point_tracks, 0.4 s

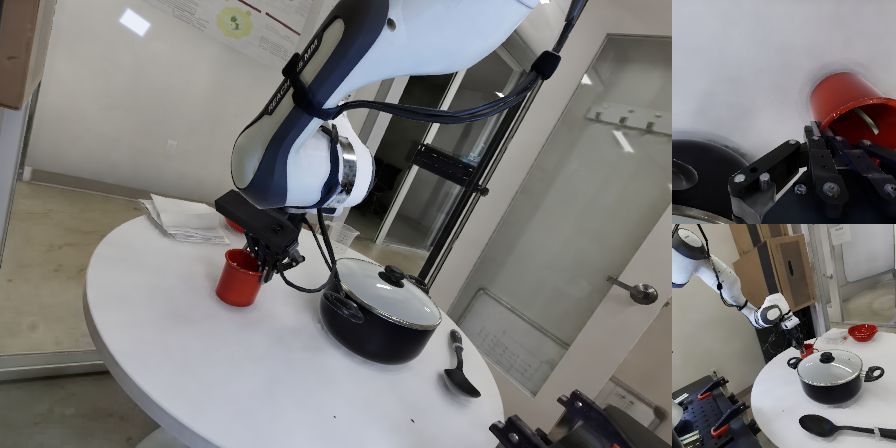R -133 97 649, -33 82 47, -81 -50 31, 5. Camera 369, 40 -88 -24
0: (280.3, 223.2, 0.592)
1: (269.2, 279.9, 0.645)
2: (259.1, 272.5, 0.653)

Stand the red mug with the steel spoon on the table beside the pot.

0: (280.0, 223.4, 0.591)
1: (268.2, 279.6, 0.644)
2: (260.1, 273.8, 0.650)
